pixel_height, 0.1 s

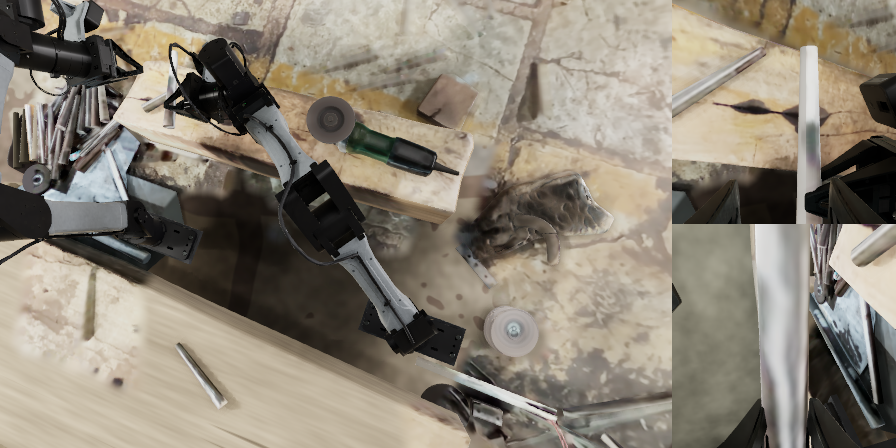R -412 736 335, -97 26 -1, 26 96 -3, 21. L -471 669 379, 36 90 25, 93 -37 0, 44. Camera 872, -10 99 12, 99 10 0

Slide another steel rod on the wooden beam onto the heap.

R174106136500500500479 L133070212502498496499
